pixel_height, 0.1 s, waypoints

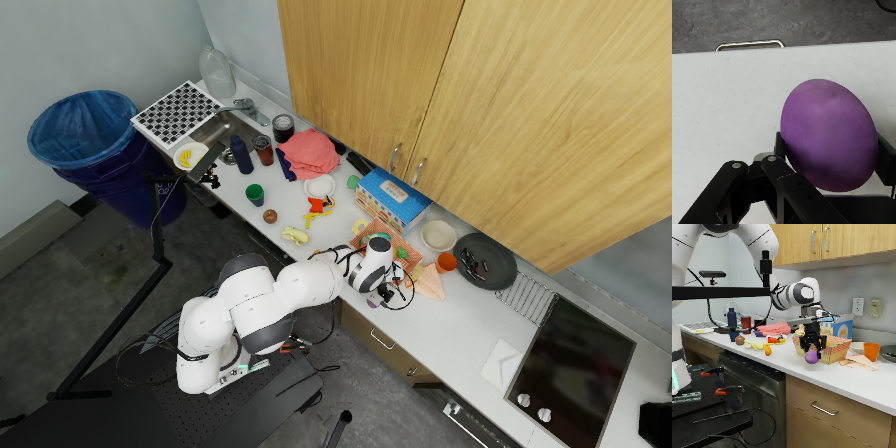R 167 1221 310, 5 97 -24, -74 20 65, 62. Camera 1277, 1 89 46, 100 -1 0

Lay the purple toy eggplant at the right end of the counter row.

R374297040502495499460
